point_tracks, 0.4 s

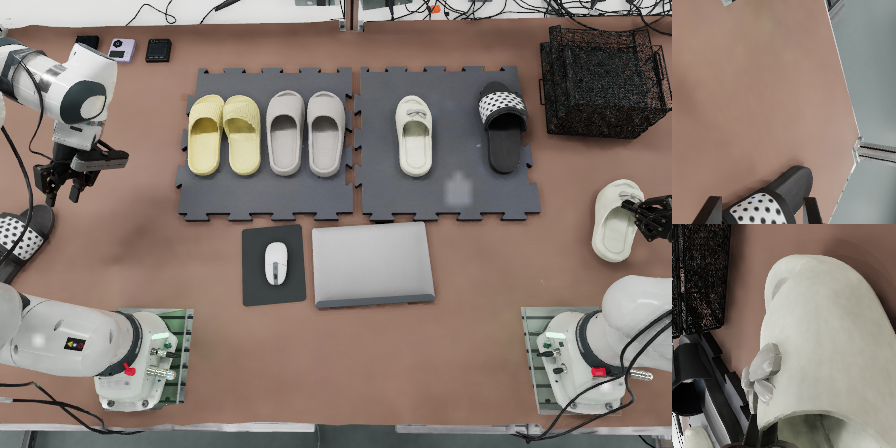R 728 -47 997, -46 -48 75, 16 78 61, 5. L -628 -56 918, -46 80 39, -38 21 -90, 51. Camera 1036, -2 -32 -95
0: (681.2, 228.7, 0.908)
1: (629.5, 201.0, 0.990)
2: (626.7, 209.0, 1.005)
10: (73.1, 154.4, 0.872)
11: (46.1, 202.1, 0.886)
12: (77.0, 197.2, 0.950)

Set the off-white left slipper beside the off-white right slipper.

0: (694.3, 221.0, 0.872)
1: (640.3, 192.1, 0.952)
2: (637.6, 198.8, 0.965)
10: (61.6, 154.2, 0.873)
11: (40.0, 205.3, 0.886)
12: (69.6, 198.7, 0.950)
